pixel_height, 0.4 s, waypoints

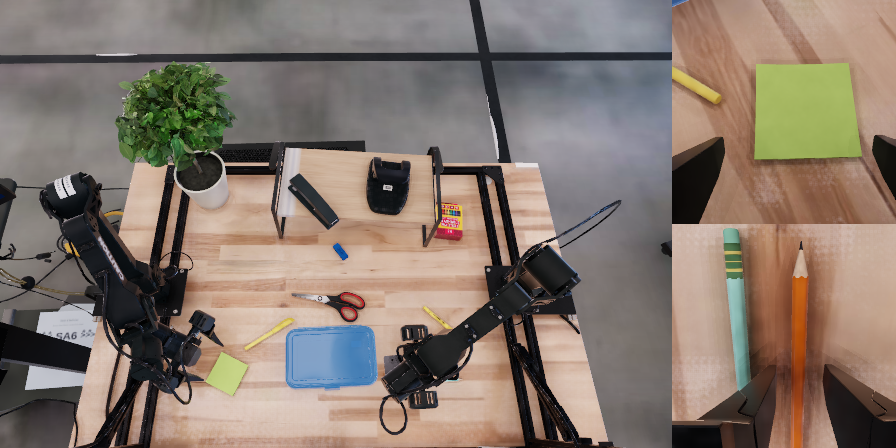R 196 1038 102, -1 100 0, -5 0 100, 23. L -287 1001 116, 57 79 -24, -44 4 -90, 79. Camera 1051, 1 91 42, 100 -1 0

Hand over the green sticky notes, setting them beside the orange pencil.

R413369013500500500501 L204362046495497503501
